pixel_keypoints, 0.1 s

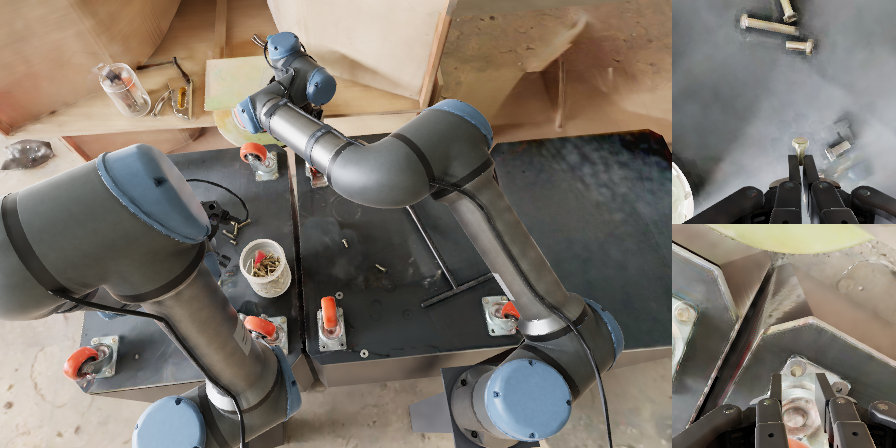R -89 -242 1250, 10 54 83, 82 -52 25, 25. L -309 103 1100, 2 43 90, 92 34 -19, 5. Camera 1074, -2 -43 -90

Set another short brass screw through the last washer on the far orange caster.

R462325497464377498475368496 L365534500382563500376559499
